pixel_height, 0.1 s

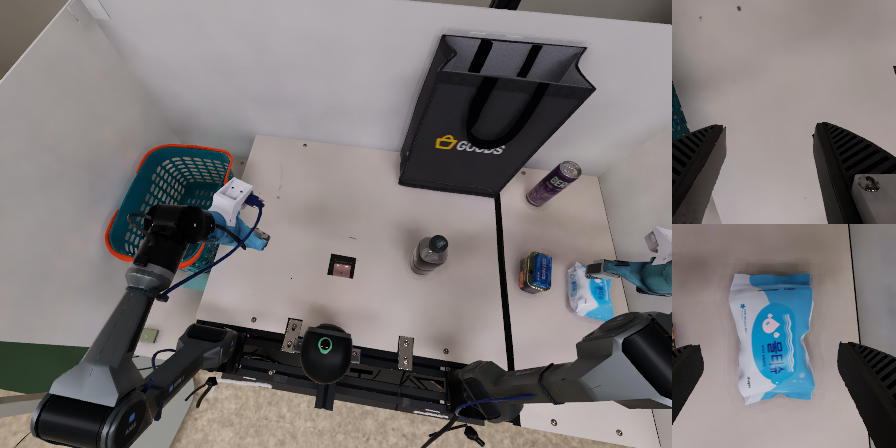R 645 691 172, 11 98 19, 95 -5 -32, 93. L -200 645 278, 18 92 35, 89 0 -46, 58. Camera 947, 0 91 42, 100 0 0

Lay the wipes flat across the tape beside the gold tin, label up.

R623282266500501497501 L249231302500500500501
